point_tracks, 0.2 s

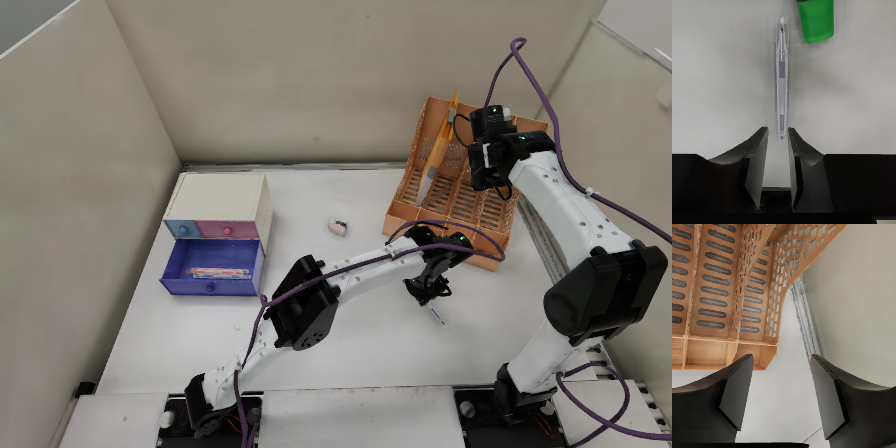R 381 -99 760, 52 -8 85, 84 -11 -52, 54. L 218 176 803, 11 38 92, 84 -53 12, 21. Camera 795, 0 -62 -78
0: (497.6, 179.2, 0.657)
1: (485.6, 183.6, 0.779)
2: (521.6, 177.7, 0.740)
10: (434.3, 286.5, 0.693)
11: (433.4, 292.3, 0.805)
12: (419.5, 301.8, 0.801)

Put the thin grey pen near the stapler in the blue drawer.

0: (497.5, 179.0, 0.658)
1: (485.4, 183.5, 0.779)
2: (521.7, 177.6, 0.740)
10: (435.7, 286.0, 0.696)
11: (437.8, 289.7, 0.809)
12: (419.1, 302.7, 0.804)
